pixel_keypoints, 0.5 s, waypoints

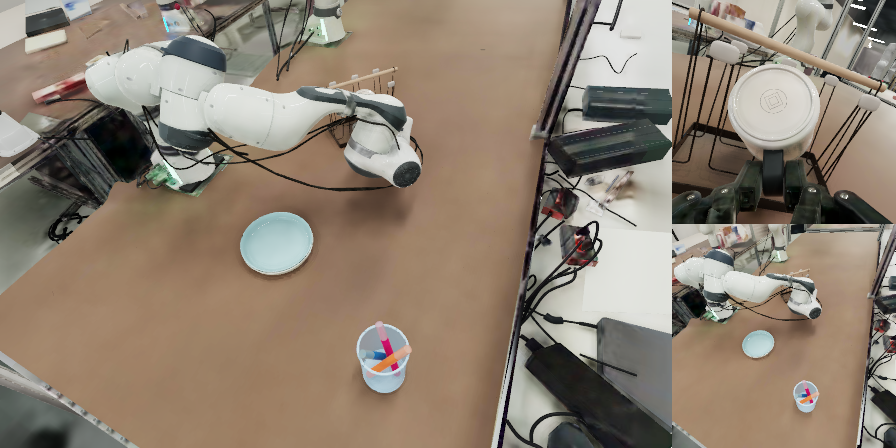R 119 -315 1132, -11 -56 82, 85 -48 -21, 17. Camera 738, -11 -65 -75

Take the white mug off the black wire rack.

R555354350542335362548332368
